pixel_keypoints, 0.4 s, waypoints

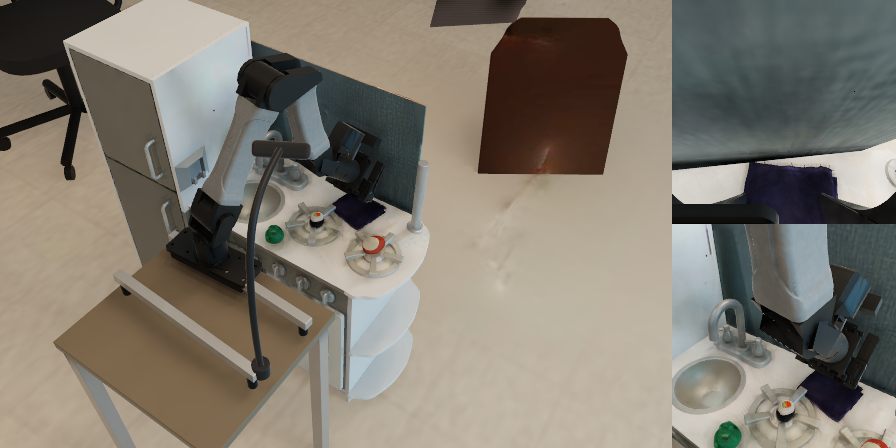R 54 -78 1523, 47 9 88, 76 45 -46, 73. Camera 1077, 0 -70 -71

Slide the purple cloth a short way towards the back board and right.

R498448503506447503535472503
